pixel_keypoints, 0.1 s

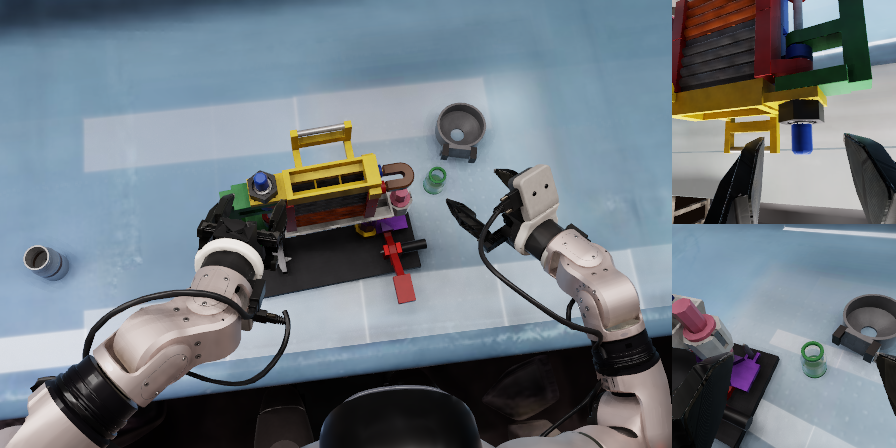R 185 -45 858, -56 -56 61, 82 -47 32, 81. L -86 -20 692, 12 -60 79, -99 -14 4, 47. Camera 952, 0 -28 -96

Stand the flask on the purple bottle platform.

R694529542602478548663427540 L390585500386464500452478500
